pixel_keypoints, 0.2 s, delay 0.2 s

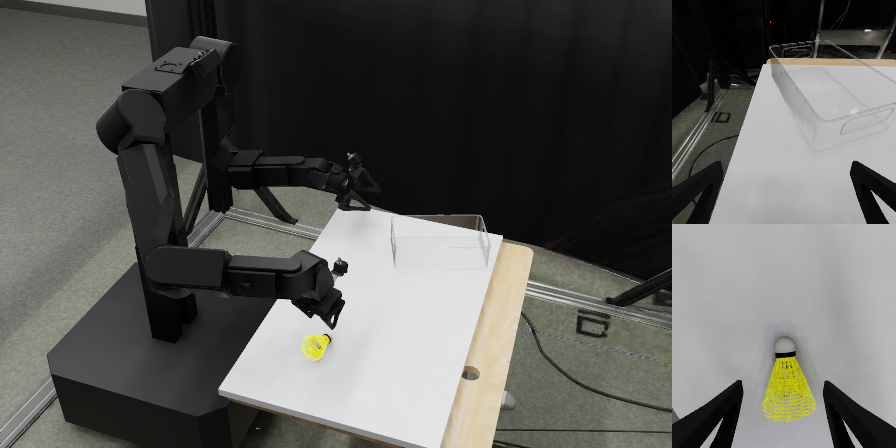R -32 217 1695, 14 74 66, 78 33 -54, 62. L 101 -73 2095, 89 45 -4, -31 53 -79, 99. Camera 1218, 0 -83 -56

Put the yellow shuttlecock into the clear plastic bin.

R477589499474633498498653500 L498434501
